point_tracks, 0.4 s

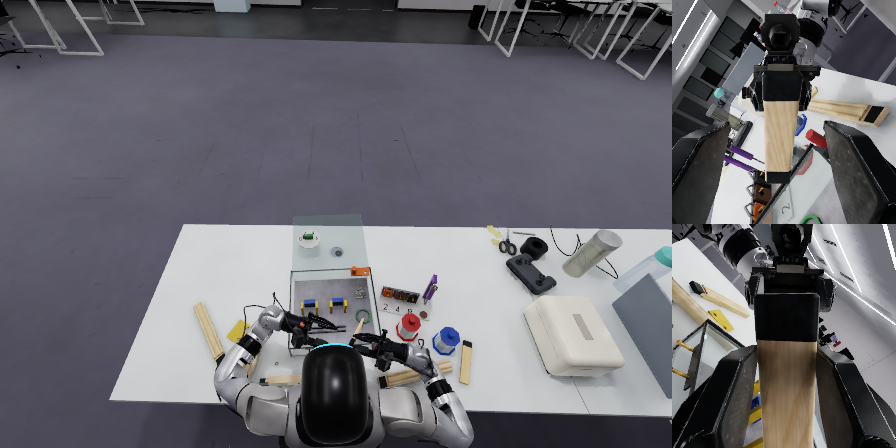R 54 323 820, -97 -23 3, 22 -95 -22, 28. L -13 306 814, 95 26 -15, -23 95 22, 50. Camera 1027, 2 -65 -76
0: (398.7, 352.5, 0.817)
1: (353.7, 349.4, 0.826)
2: (357.8, 334.3, 0.815)
10: (290.1, 323.0, 0.831)
11: (328.4, 347.7, 0.821)
12: (334.1, 325.4, 0.806)

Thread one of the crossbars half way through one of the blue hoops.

0: (398.6, 352.5, 0.816)
1: (354.9, 345.1, 0.822)
2: (356.5, 338.8, 0.818)
10: (299.5, 327.1, 0.828)
11: (338.3, 351.6, 0.819)
12: (344.1, 329.5, 0.803)
